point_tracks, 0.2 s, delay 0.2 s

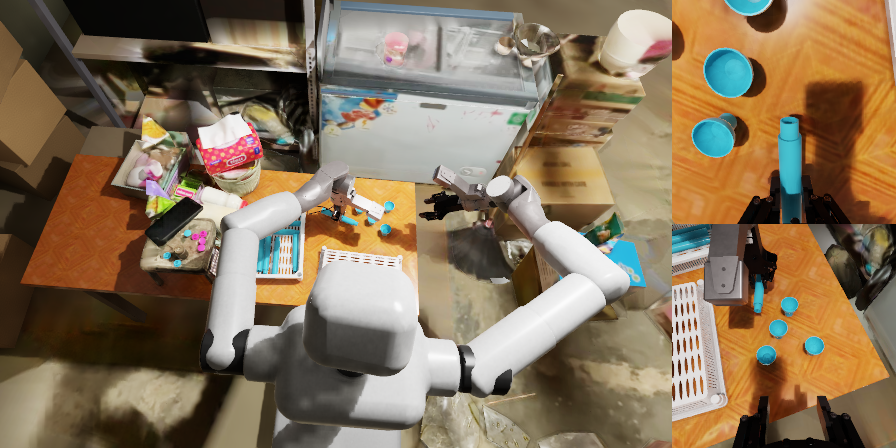R 277 -48 1242, -63 12 77, 38 -82 44, 45. L 15 -25 1381, 2 40 92, -41 84 -36, 18. Camera 1257, 1 -46 -89
0: (460.0, 202.0, 1.150)
1: (423.1, 216.9, 1.228)
2: (429.1, 199.8, 1.256)
10: (339.8, 200.7, 1.271)
11: (338.1, 221.3, 1.374)
12: (342.6, 211.9, 1.388)

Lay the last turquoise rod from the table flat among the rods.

0: (460.0, 202.0, 1.150)
1: (423.2, 216.9, 1.228)
2: (429.1, 199.8, 1.256)
10: (339.7, 200.1, 1.270)
11: (338.5, 219.1, 1.375)
12: (341.7, 212.5, 1.385)
